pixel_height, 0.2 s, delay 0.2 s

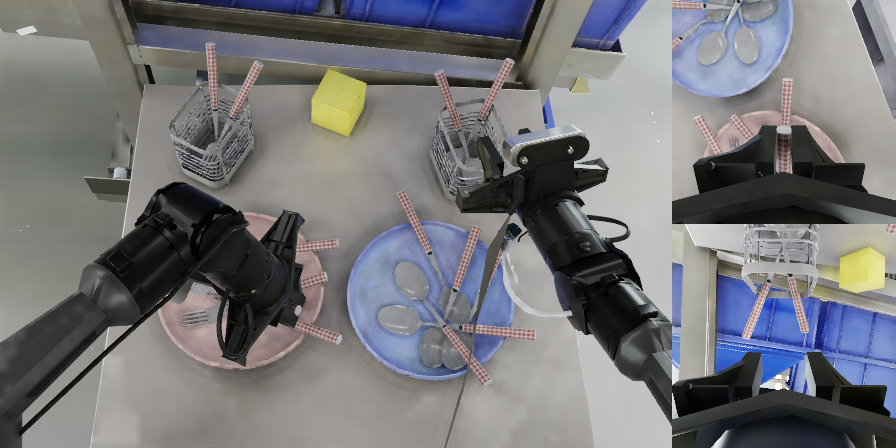R 217 674 436, -20 34 92, -97 4 -23, 36. L -26 739 261, 33 94 1, -35 14 -93, 11. Camera 860, 3 90 44, 100 -3 0

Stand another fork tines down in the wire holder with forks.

R497179160477498490501 L296257173504477476489
